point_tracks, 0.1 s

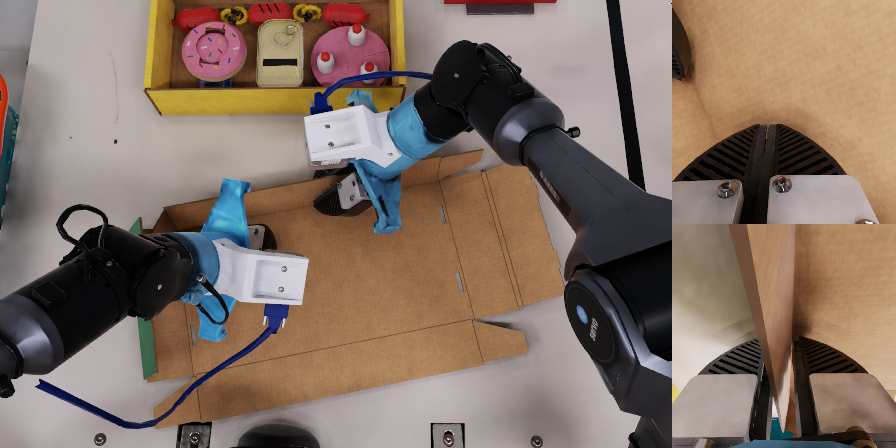R -13 -37 705, -57 37 74, 18 93 -33, 12. L -84 33 685, 32 -1 95, -18 98 7, 0. Camera 834, -1 -27 -96
0: (388.8, 146.7, 0.616)
1: (322.8, 181.0, 0.710)
2: (327.4, 205.3, 0.699)
10: (209.4, 259.2, 0.571)
11: (262.4, 260.6, 0.685)
12: (265.3, 243.8, 0.684)

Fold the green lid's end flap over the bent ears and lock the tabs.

0: (393.4, 146.2, 0.602)
1: (322.8, 180.3, 0.693)
2: (327.8, 204.4, 0.684)
10: (209.5, 262.4, 0.577)
11: (260.5, 265.9, 0.692)
12: (263.6, 249.2, 0.691)
